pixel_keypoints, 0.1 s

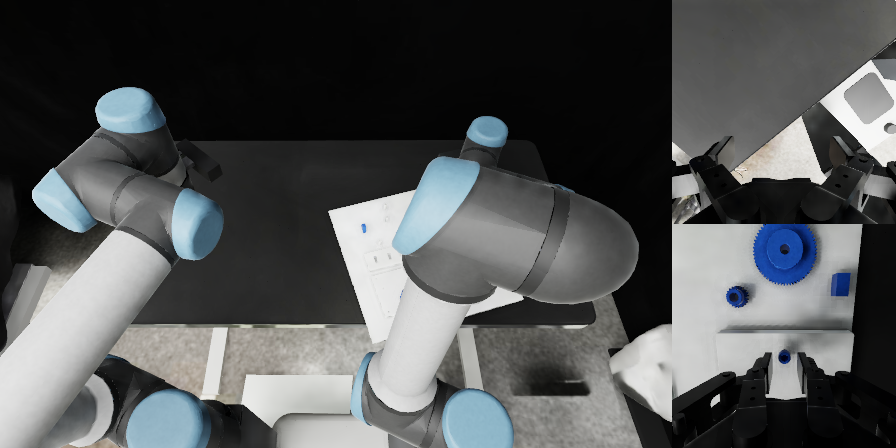R 310 -30 1061, 2 54 84, 96 -24 14, 24. L -275 15 773, -1 57 82, 75 54 -38, 85. Camera 942, -1 -54 -84

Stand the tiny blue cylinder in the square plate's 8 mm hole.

R628447516611491515623486514 L335451500
